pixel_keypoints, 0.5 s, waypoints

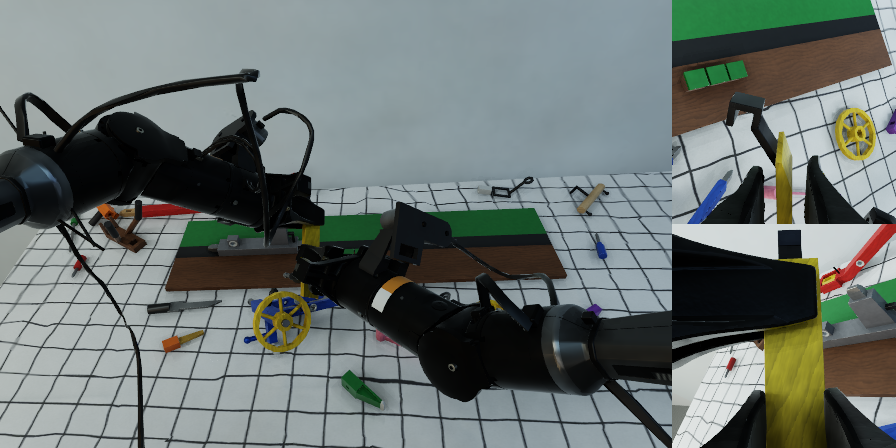R -27 38 507, -62 -29 72, 69 22 69, 24. L -35 -10 520, 69 23 69, 72 -22 -66, 16. Camera 550, -5 -72 -70

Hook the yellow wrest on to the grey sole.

R587556579512506592530515570 L369442498461490514436501511
